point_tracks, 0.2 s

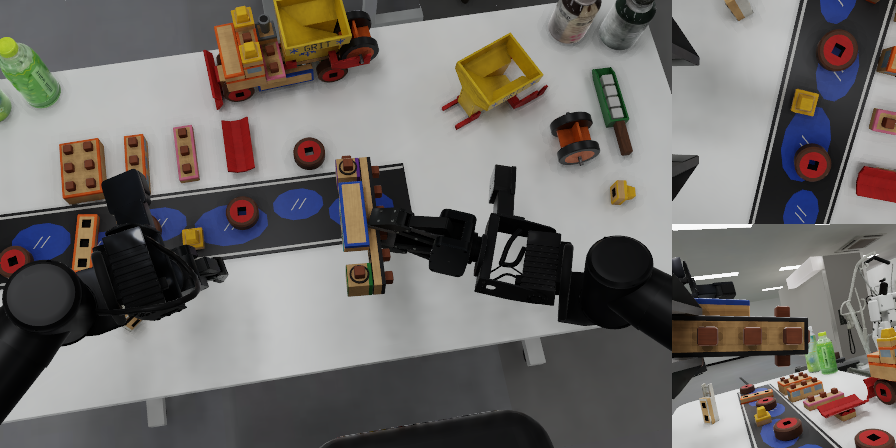R 56 4 958, -97 -22 13, 1 49 87, 31. L -195 81 993, 11 15 98, 92 -38 -4, 68. Camera 1113, 0 -31 -95
0: (469.2, 247.5, 0.942)
1: (379.7, 217.2, 0.936)
2: (378.0, 236.1, 0.980)
10: (163.1, 276.3, 0.875)
11: (222.5, 271.2, 0.991)
12: (163.7, 295.4, 0.995)

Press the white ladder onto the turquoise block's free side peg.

0: (466.2, 264.3, 0.938)
1: (379.7, 228.2, 0.945)
2: (377.7, 236.3, 0.961)
10: (135.0, 270.8, 0.882)
11: (191.4, 270.2, 1.000)
12: (140.6, 298.3, 0.997)
